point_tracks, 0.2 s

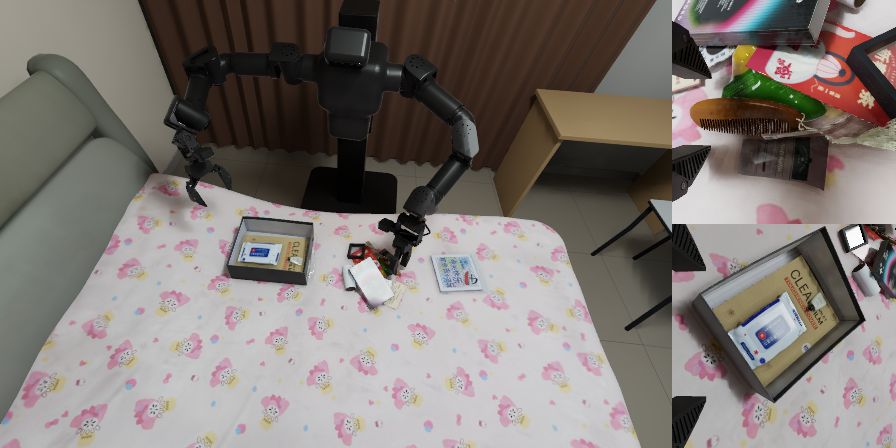R -439 -85 1262, 37 79 49, -63 59 -50, 108. L 253 181 1348, -5 80 60, 69 -41 60, 63. Camera 1185, 0 -64 -76
0: (202.7, 174.1, 1.204)
1: (233.6, 192.3, 1.294)
2: (206.5, 211.2, 1.231)
10: (403.5, 246.2, 1.276)
11: (404.2, 263.6, 1.373)
12: (392.3, 273.7, 1.323)

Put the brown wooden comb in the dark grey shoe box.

0: (202.6, 174.1, 1.204)
1: (233.5, 192.3, 1.294)
2: (206.5, 211.1, 1.231)
10: (403.3, 248.7, 1.286)
11: (404.2, 265.6, 1.384)
12: (392.3, 275.7, 1.335)
